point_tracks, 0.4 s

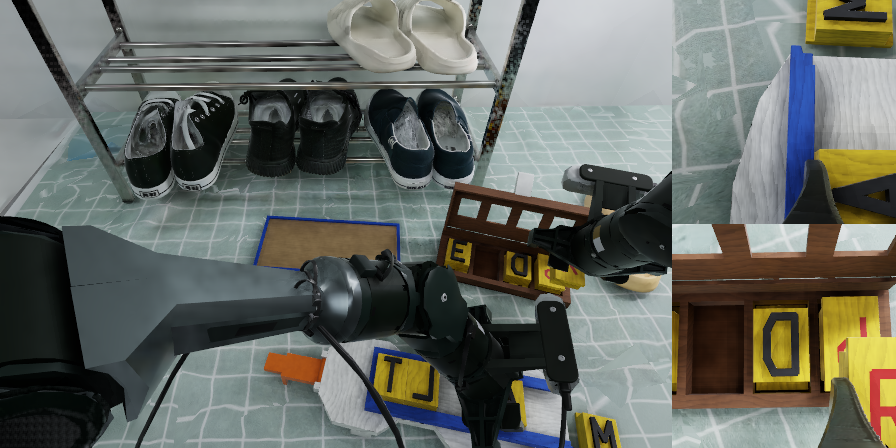R 313 48 551, 16 26 95, 95 23 -22, 36. L 188 190 451, 58 60 55, -18 75 -63, 47. Camera 527, 0 -69 -72
0: (614.3, 240.3, 0.437)
1: (549.0, 255.3, 0.558)
2: (594.0, 265.6, 0.545)
10: (463.1, 350.7, 0.385)
11: (511.8, 431.4, 0.430)
12: (506.5, 368.1, 0.472)

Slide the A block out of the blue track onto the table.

0: (614.2, 240.4, 0.437)
1: (553.0, 256.3, 0.557)
2: (589.8, 264.7, 0.546)
10: (458.6, 372.6, 0.398)
11: (502.4, 448.7, 0.443)
12: (499.8, 396.3, 0.480)
